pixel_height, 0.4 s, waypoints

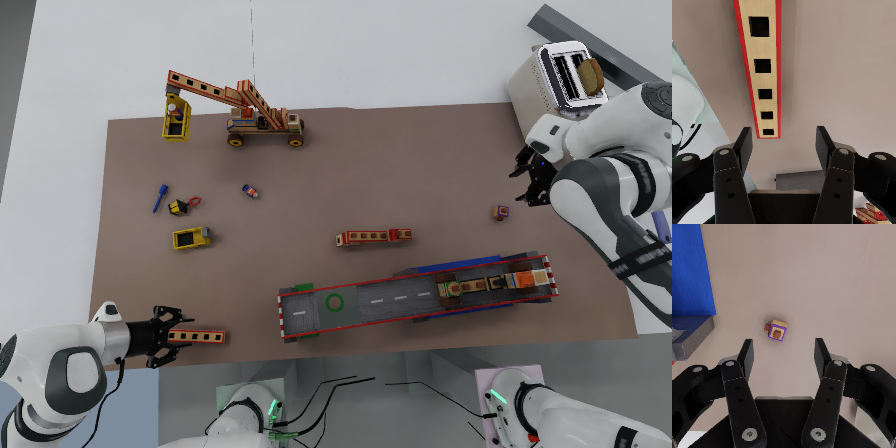R 442 696 256, 0 100 1, -13 -1 99, 57. L -376 854 -90, 48 88 1, 2 -3 100, 57. Camera 934, 1 97 23, 100 -1 0

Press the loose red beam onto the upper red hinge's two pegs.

R518187237500500500501 L176336064497502498501
